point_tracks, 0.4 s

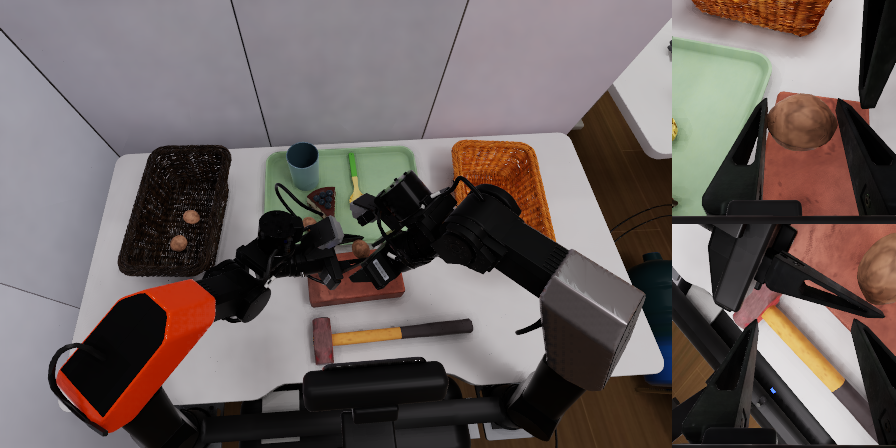R 52 84 620, -56 36 75, 61 -43 66, 53. L 45 50 673, 91 -13 39, 29 87 -41, 39. Camera 766, 0 -42 -91
0: (415.7, 251.1, 0.530)
1: (353.7, 283.4, 0.596)
2: (377.0, 261.5, 0.644)
10: (299.1, 261.2, 0.627)
11: (364.7, 264.9, 0.661)
12: (354.7, 236.8, 0.685)

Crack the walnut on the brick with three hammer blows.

0: (400.5, 277.7, 0.538)
1: (348.3, 314.3, 0.606)
2: (364.1, 281.5, 0.652)
10: (291.0, 270.4, 0.644)
11: (352.1, 264.2, 0.686)
12: (348.9, 254.8, 0.694)
